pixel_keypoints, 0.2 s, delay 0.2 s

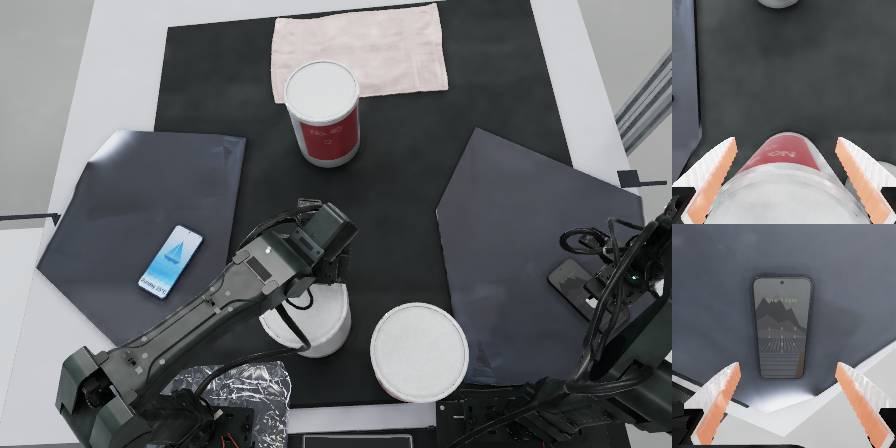R 497 111 845, 8 37 92, 78 -60 18, 90. L -43 52 816, 6 -6 100, 99 10 -6, 90. Camera 957, -8 -37 -92

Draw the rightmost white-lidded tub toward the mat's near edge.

R807562500750620499793562501 L468587494507582494448571496
